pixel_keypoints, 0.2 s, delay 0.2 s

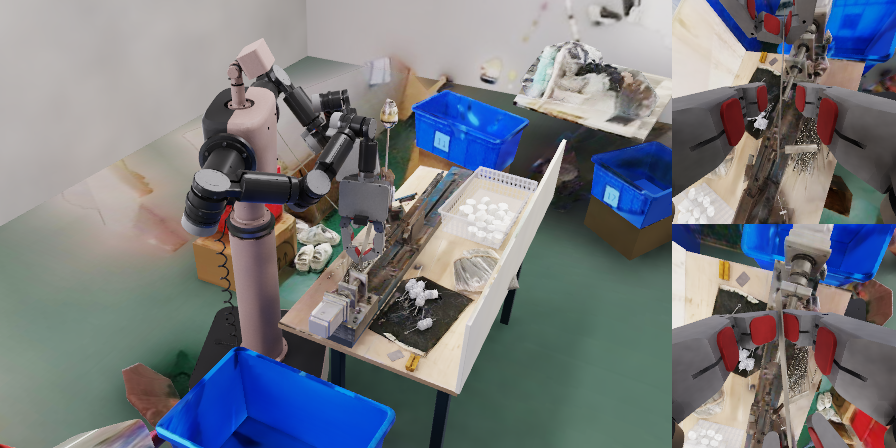R 73 116 1808, -5 92 39, -96 -15 23, 0. L 97 2 1904, 15 99 -5, -94 16 31, 48. Camera 1346, 0 -83 -56

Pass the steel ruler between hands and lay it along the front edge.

R526503500 L524446500519503501541498499
